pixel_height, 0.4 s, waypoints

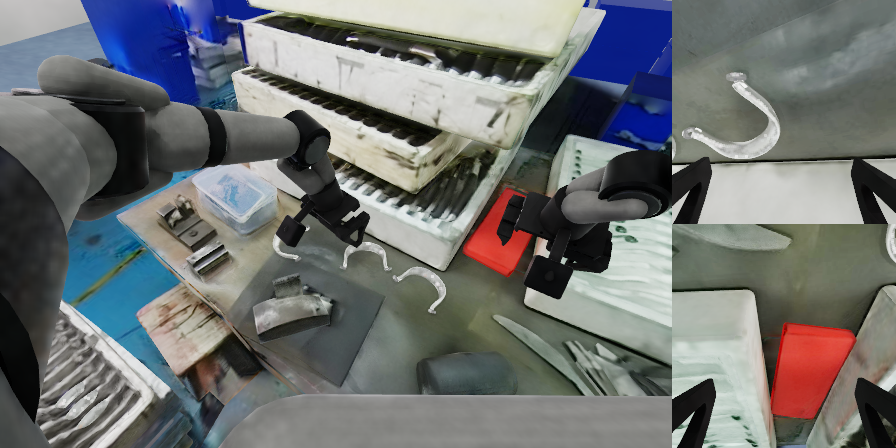R 313 401 332, 12 96 24, -86 -2 51, 89. L 12 481 451, 29 95 7, -61 14 78, 89. Base. Camera 544, 0 72 70, 100 0 0

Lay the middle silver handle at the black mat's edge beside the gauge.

R538258135498501500500 L343231064499500499500 B500500501
